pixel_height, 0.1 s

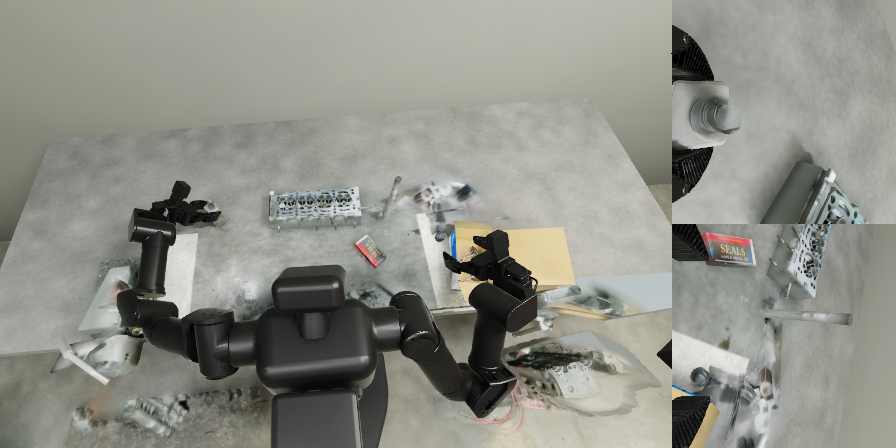R 359 1017 480, -37 58 73, 89 0 45, 105. L -498 1179 717, 47 71 53, 75 0 -67, 52. Camera 1277, -2 88 48, 100 2 0

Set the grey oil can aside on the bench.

L214211090499500500478
